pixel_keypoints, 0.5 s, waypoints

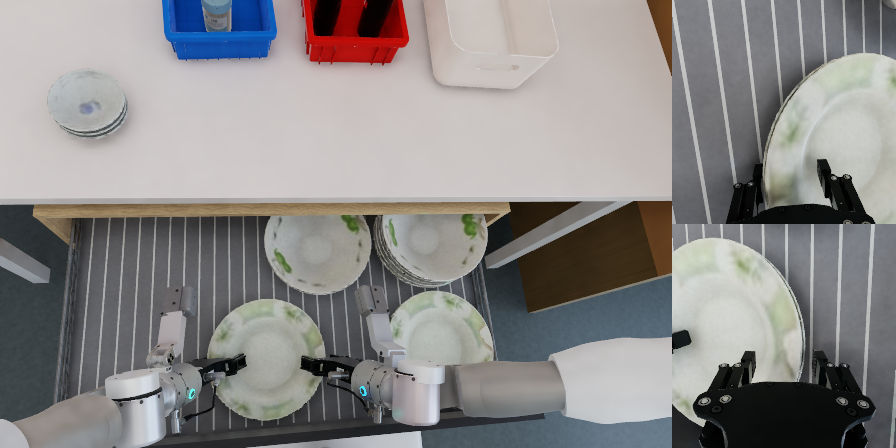R -26 236 847, -52 7 85, 85 11 51, 50. L -193 236 847, 19 6 98, 98 -11 -18, 50. Camera 728, 17 -32 -93

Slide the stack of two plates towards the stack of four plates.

R540700442477681445516682452 L372717510423694507384695509
